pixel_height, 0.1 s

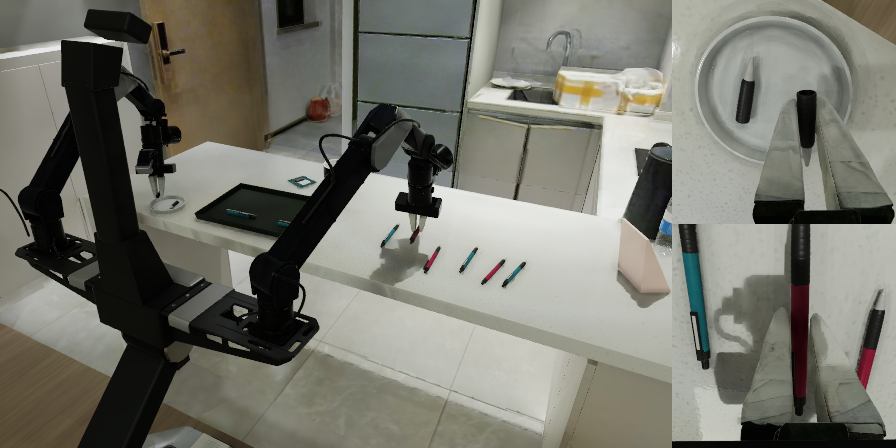R 214 614 1102, 10 96 26, 93 0 -38, 10. L -538 611 1328, 2 96 -26, -100 1 -5, 10. Camera 662, 0 48 88, 100 0 0

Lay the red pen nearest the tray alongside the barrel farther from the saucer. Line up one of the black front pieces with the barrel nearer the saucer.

R412226055500491500493 L161191054499493500494
